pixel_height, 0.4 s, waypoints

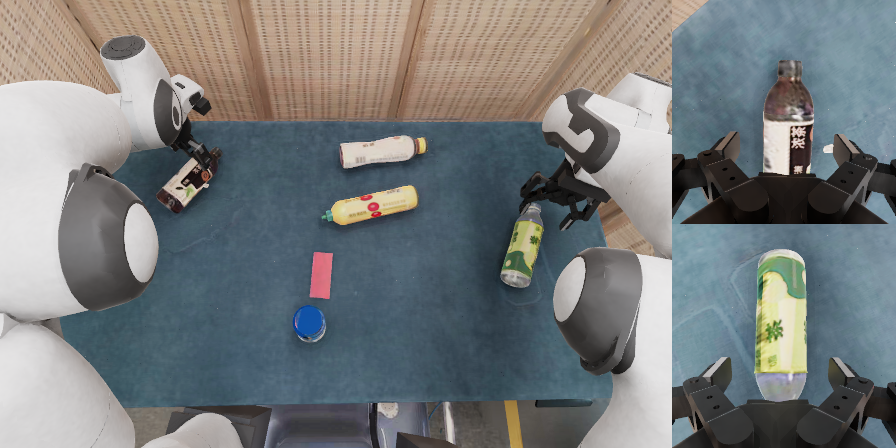R 482 792 338, -17 91 -38, -91 0 41, 85. L -328 795 492, 0 100 1, 82 0 -57, 85. Camera 888, 2 93 38, 100 -2 0

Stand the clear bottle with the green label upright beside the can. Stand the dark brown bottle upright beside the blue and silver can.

R525237022500500500501 L202172019500500500500
